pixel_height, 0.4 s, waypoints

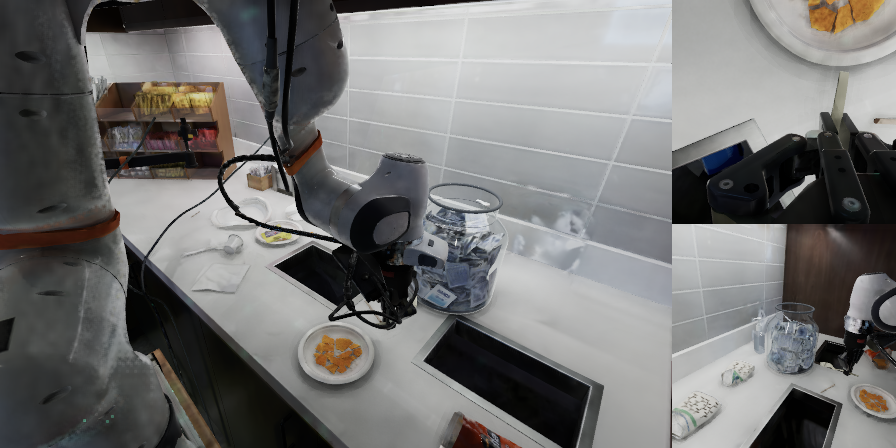R 106 499 495, 1 100 -1, -39 1 92, 9. Camera 550, 0 48 88, 100 1 0

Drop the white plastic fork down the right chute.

R387320059501499500491
